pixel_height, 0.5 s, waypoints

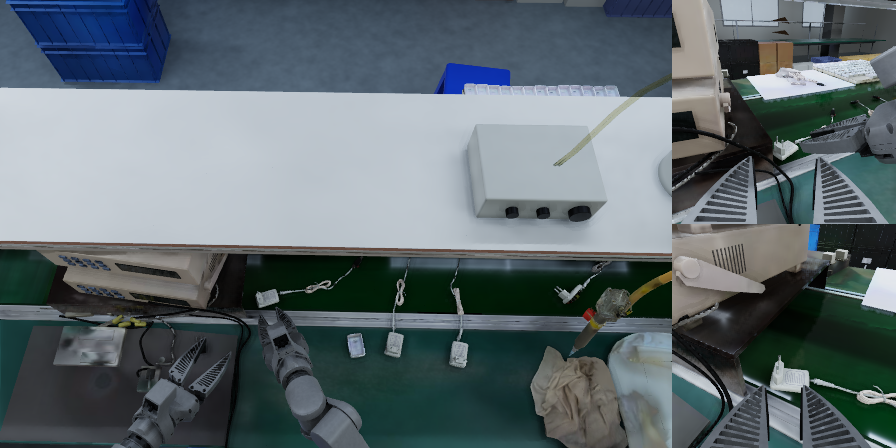R -170 1196 352, -36 57 74, 90 0 44, 34. L -285 1127 250, 43 38 82, 89 0 -46, 61. Camera 1278, 0 89 46, 100 0 0

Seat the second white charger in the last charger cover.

R268316080500499500501 L214351151500500500502
